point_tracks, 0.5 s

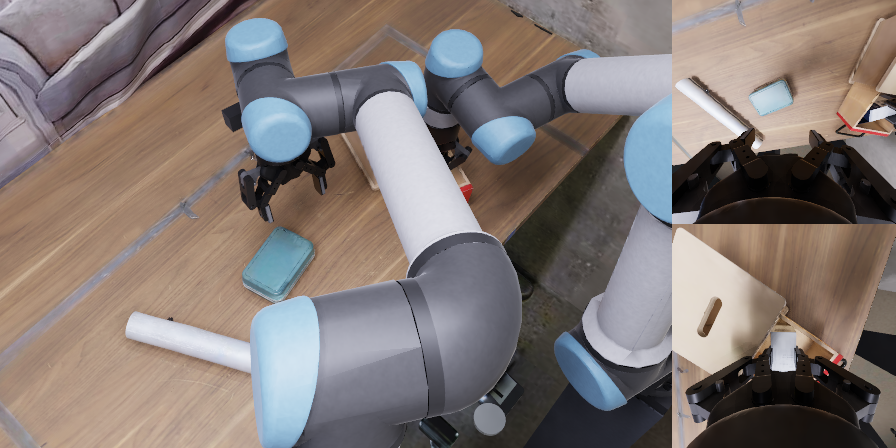R 156 -108 1350, -4 46 89, 84 49 -22, 30. L -63 -32 1189, 13 69 72, 84 -47 29, 85. Camera 1183, 0 -53 -85
0: (437.3, 121.4, 1.243)
1: (414.0, 154.4, 1.355)
2: (439.5, 168.3, 1.344)
10: (279.6, 142.4, 1.103)
11: (323.3, 186.9, 1.204)
12: (264.5, 218.7, 1.174)

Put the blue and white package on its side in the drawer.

0: (437.8, 122.4, 1.243)
1: (411.4, 153.7, 1.357)
2: (442.9, 170.9, 1.343)
10: (279.7, 142.4, 1.103)
11: (323.5, 186.9, 1.204)
12: (264.6, 218.7, 1.174)
